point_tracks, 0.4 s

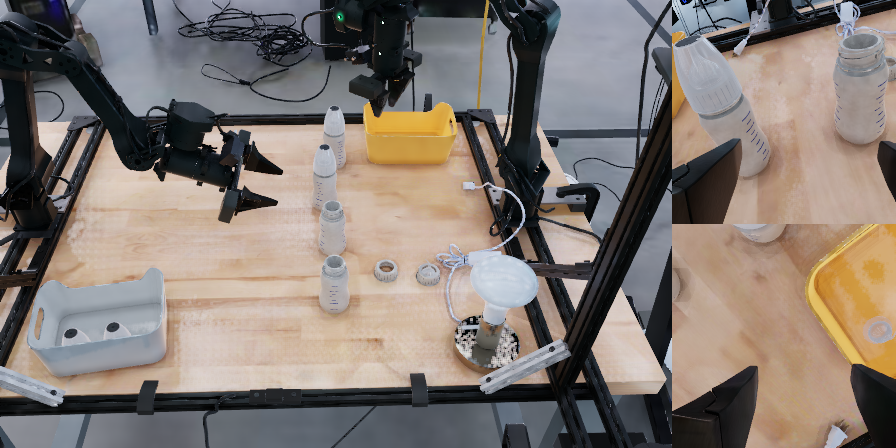R 97 -231 1211, -1 74 67, 57 -55 61, 46. L -113 -69 1122, 93 26 26, -6 81 -58, 66. Camera 813, 1 -74 -68
0: (389.0, 50.3, 1.131)
1: (376.3, 114.3, 1.191)
2: (393.8, 99.9, 1.231)
10: (210.0, 168.3, 1.092)
11: (271.6, 205.1, 1.098)
12: (277.2, 168.9, 1.147)

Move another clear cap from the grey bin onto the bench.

0: (419.4, 64.5, 1.214)
1: (400.0, 118.4, 1.288)
2: (427.2, 115.5, 1.298)
10: (165.2, 169.5, 0.991)
11: (210.9, 232.2, 1.024)
12: (235.2, 194.5, 1.054)
